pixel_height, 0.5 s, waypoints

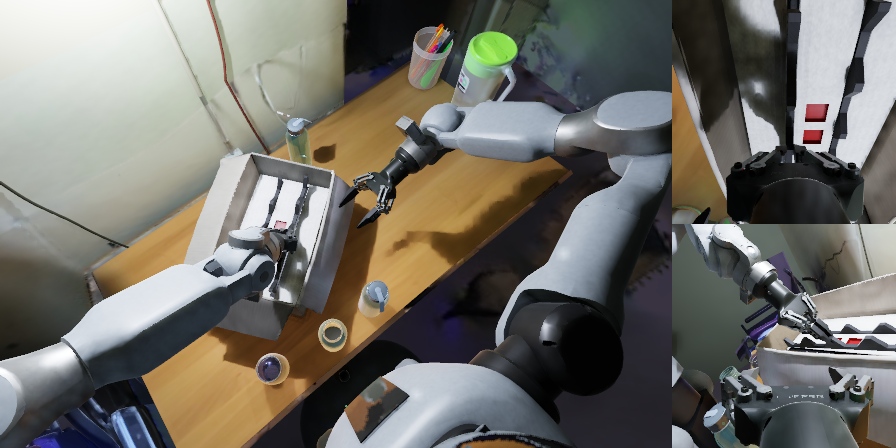R 29 734 331, -73 33 -60, -42 47 77, 92. L -116 804 319, 14 83 53, -97 0 24, 10. Camera 963, 0 92 39, 100 0 0

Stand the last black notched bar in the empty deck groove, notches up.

R363240192533442513499 L289232160500500500490
